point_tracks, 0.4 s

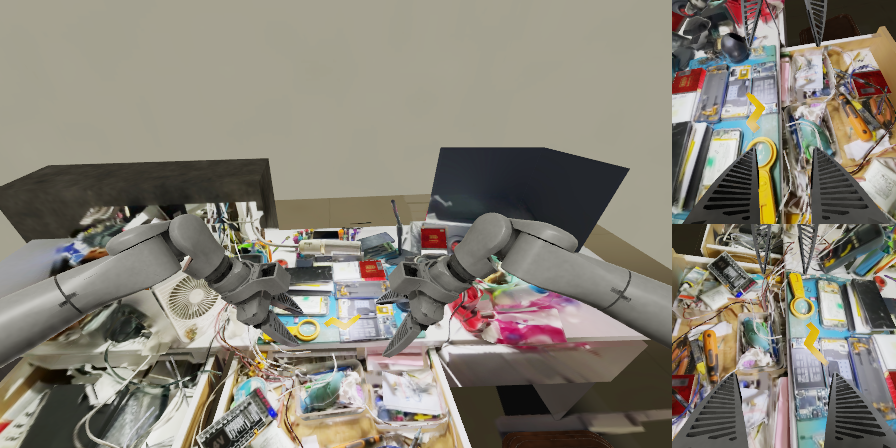R 114 244 646, -47 66 59, 0 -67 74, 119. L -97 245 647, 49 65 58, 0 66 -75, 70. Base. Camera 666, -1 -84 -54
0: (416.5, 301.7, 0.575)
1: (388.0, 356.3, 0.594)
2: (380.2, 300.7, 0.698)
10: (262.9, 302.1, 0.578)
11: (293.2, 345.4, 0.613)
12: (297.5, 309.5, 0.681)
base: (0.000, 0.000, 0.000)

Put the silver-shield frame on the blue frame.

0: (411.7, 299.4, 0.601)
1: (383.7, 352.6, 0.615)
2: (377.5, 300.4, 0.722)
10: (262.9, 302.0, 0.578)
11: (293.2, 345.2, 0.614)
12: (297.5, 309.5, 0.681)
